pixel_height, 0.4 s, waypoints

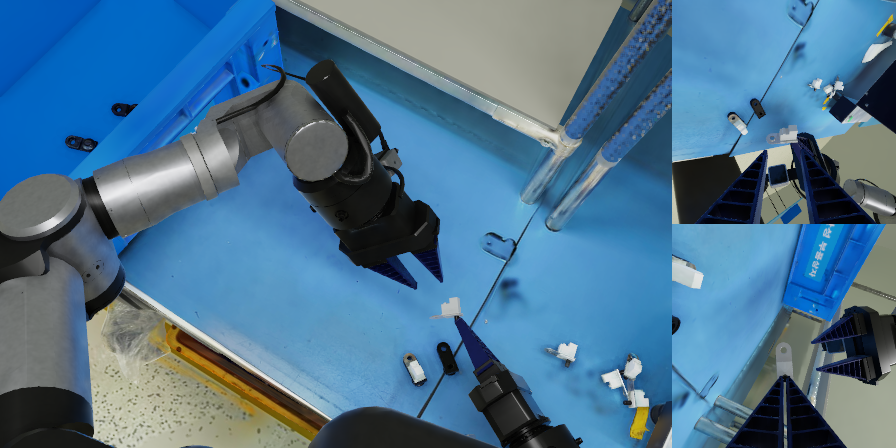R 156 1009 148, -50 24 83, -41 -91 1, 5. L 110 977 204, 55 75 -37, 83 -54 13, 35. Camera 1132, 0 96 27, 100 0 0

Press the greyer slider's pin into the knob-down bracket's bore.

R453310128529473490495 L426278155500500500499
